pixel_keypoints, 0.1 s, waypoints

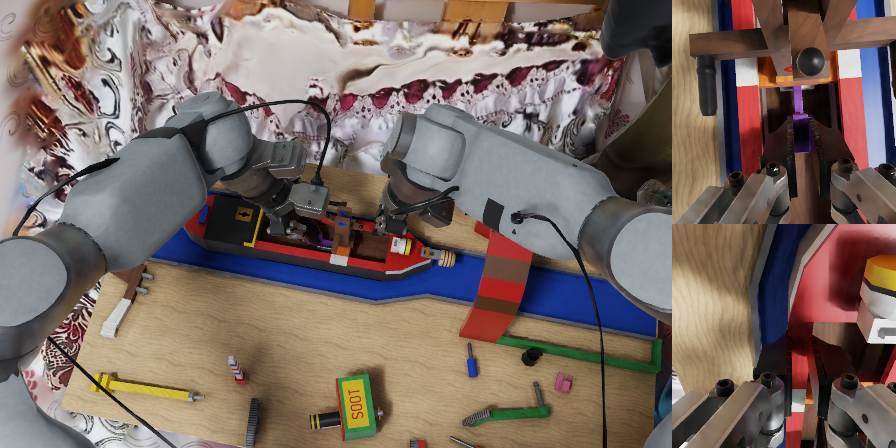R 62 7 1218, -25 35 90, -19 90 -40, 13. L -31 20 1214, 39 44 81, -19 90 -40, 10. Camera 1290, 0 -40 -92

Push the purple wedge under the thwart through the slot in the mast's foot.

R565464500541499498539516502 L450468498485530499487512496
